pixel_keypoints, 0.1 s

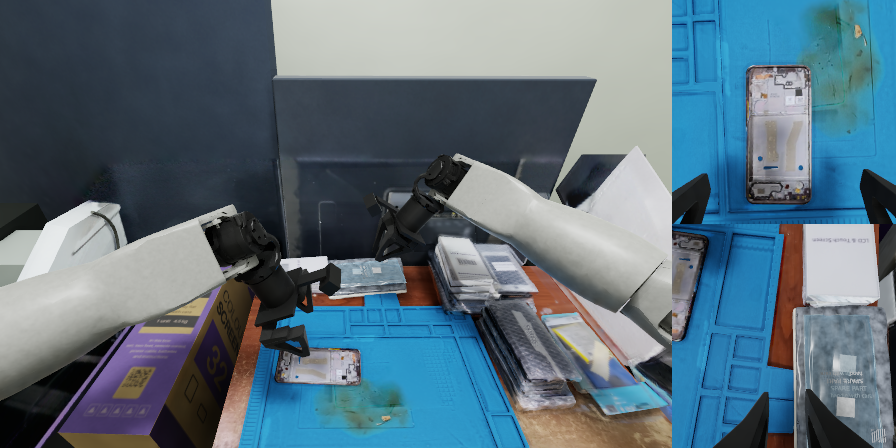R 92 62 713, -57 71 40, -12 -56 82, 23. L -53 180 571, 42 76 49, -4 55 -83, 90. Base. Camera 586, 0 -84 -55

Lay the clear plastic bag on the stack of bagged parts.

done
